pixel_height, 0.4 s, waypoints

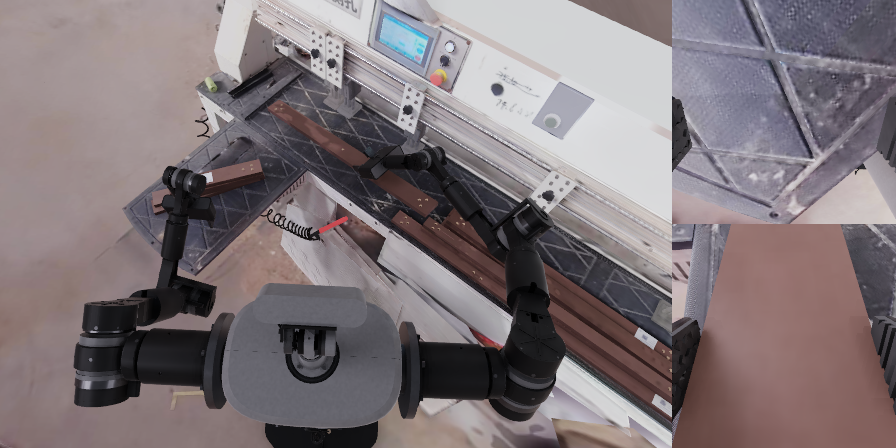R 115 1184 850, -50 71 49, 71 1 71, 66. L -444 1215 620, -2 100 1, 100 2 -5, 80. Camera 1287, 1 89 45, 100 -1 0

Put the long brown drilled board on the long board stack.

R363165102499498500458 L200223072
